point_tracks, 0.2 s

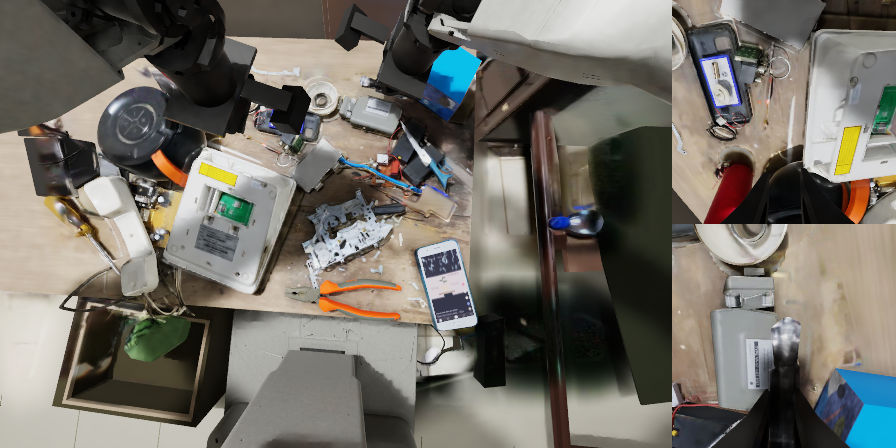R 89 -232 463, -16 -2 99, 32 -95 3, 14. L -134 -141 376, -3 8 100, -32 94 -8, 19. Camera 514, -4 -10 -99
0: (422.6, 40.6, 0.344)
1: (385.9, 95.4, 0.462)
2: (392.2, 76.6, 0.463)
10: (195.9, 61.8, 0.257)
11: (233.1, 133.5, 0.375)
12: (243.1, 107.4, 0.378)

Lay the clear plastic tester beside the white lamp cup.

0: (403.7, 19.0, 0.341)
1: (372.0, 76.5, 0.459)
2: (374.4, 64.9, 0.459)
10: (196.0, 61.8, 0.257)
11: (233.0, 133.9, 0.374)
12: (243.3, 107.1, 0.378)
